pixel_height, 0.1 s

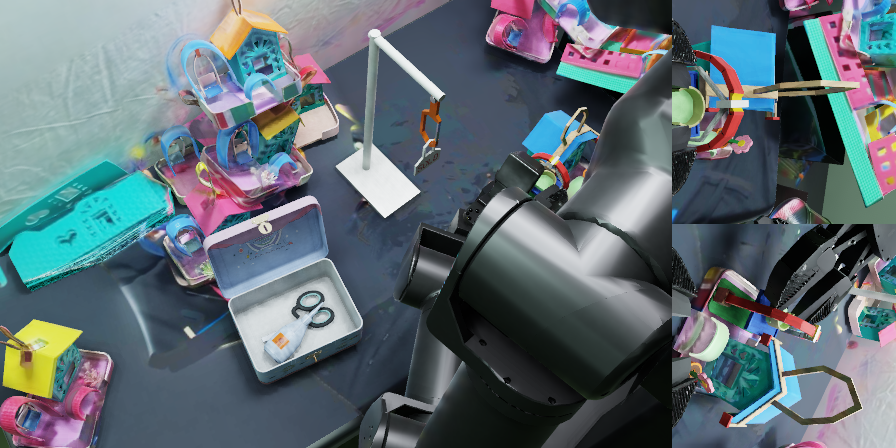R 460 987 559, -72 47 51, 43 -28 86, 30. L 323 996 597, 63 42 65, 71 0 -70, 27. Camera 1084, 0 89 46, 100 0 0

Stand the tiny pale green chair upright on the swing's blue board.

R637201097500500500499 L542182086500499500495
